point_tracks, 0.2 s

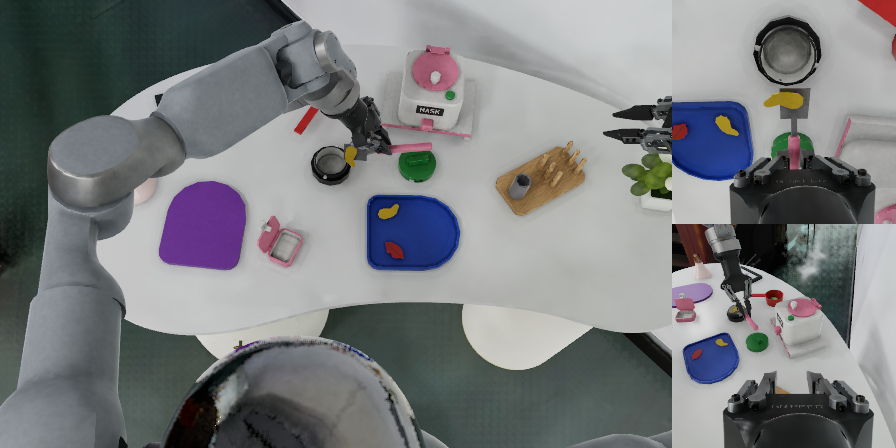R 426 -153 1041, -66 -12 74, 51 -79 33, 35. L 93 -135 1225, 48 35 80, 3 -92 38, 14. Camera 1143, 0 -39 -92
0: (697.6, 124.8, 0.952)
1: (608.0, 137.6, 1.032)
2: (621.6, 110.7, 1.051)
10: (357.2, 117.2, 1.129)
11: (387.8, 140.7, 1.232)
12: (387.7, 157.3, 1.219)

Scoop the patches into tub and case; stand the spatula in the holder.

0: (697.7, 124.9, 0.952)
1: (608.0, 137.8, 1.032)
2: (621.8, 110.6, 1.051)
10: (341.4, 116.7, 1.140)
11: (378.6, 141.5, 1.235)
12: (378.6, 151.2, 1.227)
